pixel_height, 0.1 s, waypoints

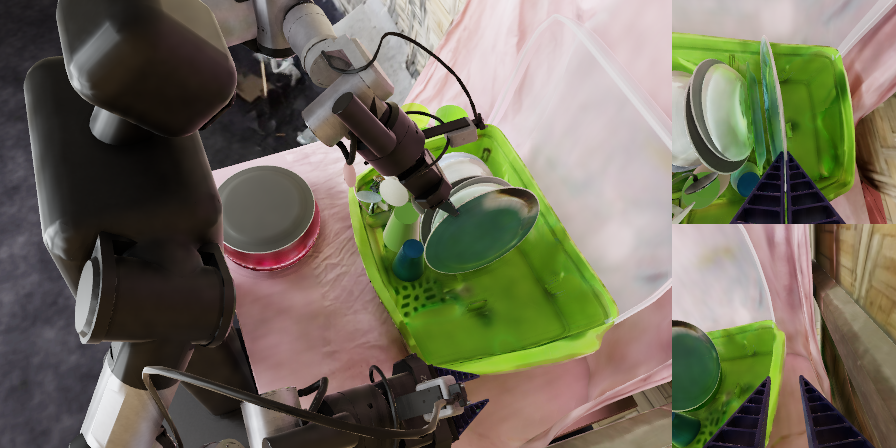R 190 728 166, 90 29 32, 29 15 -94, 31. L 197 754 464, 68 72 -16, 16 -35 -92, 4. Camera 1026, 0 86 50, 100 0 0

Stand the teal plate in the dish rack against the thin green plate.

R478389298499499500499 L449216257498501504496
